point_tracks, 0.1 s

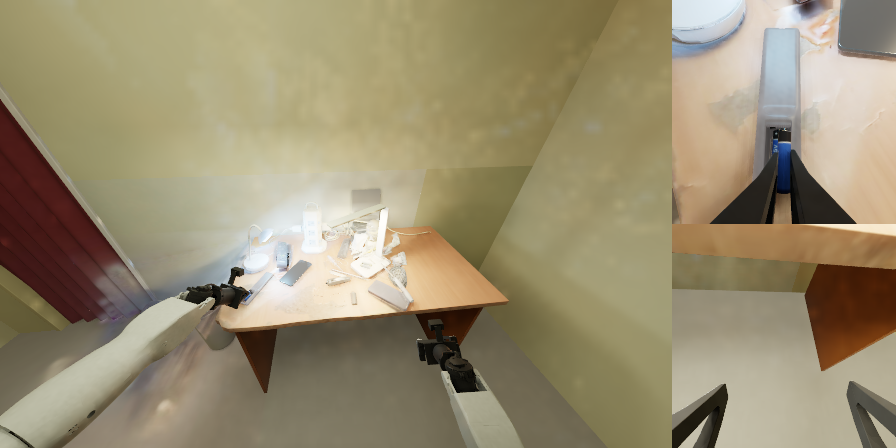R 364 445 716, 11 14 98, 98 -15 -9, 89. L -373 288 775, 25 27 93, 94 17 -30, 9. Base. Camera 686, 0 -86 -51
0: (446.0, 358.4, 0.598)
1: (416.8, 342.0, 0.722)
2: (446.4, 339.5, 0.711)
10: (221.9, 296.7, 0.663)
11: (248.4, 294.9, 0.771)
12: (242.7, 293.0, 0.779)
base: (0.000, 0.000, 0.000)

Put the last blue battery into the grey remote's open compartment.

0: (446.0, 358.4, 0.598)
1: (416.8, 342.0, 0.722)
2: (446.4, 339.4, 0.711)
10: (222.1, 297.7, 0.666)
11: (247.4, 295.6, 0.775)
12: (243.6, 294.3, 0.781)
